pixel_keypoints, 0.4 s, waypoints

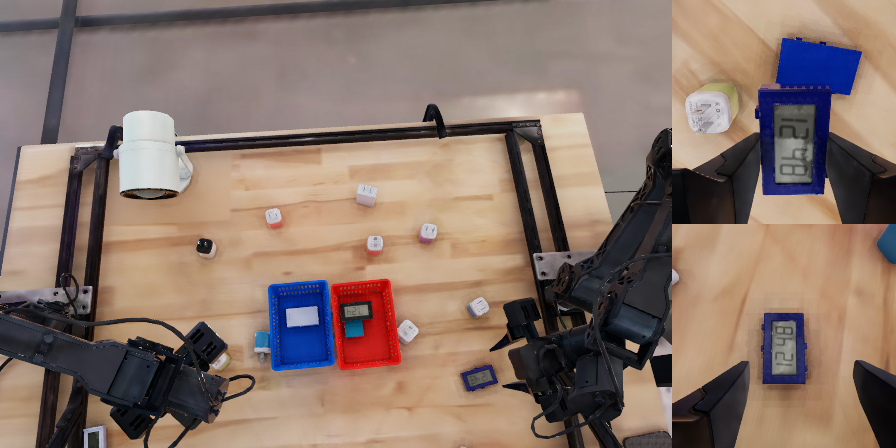R 284 241 837, -56 41 72, -26 -91 32, 56. L -255 260 825, -1 34 94, -67 69 -26, 33. Camera 942, 0 -33 -94

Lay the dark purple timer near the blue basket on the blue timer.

R733691509679751506660680507 L325728500344740505353726495
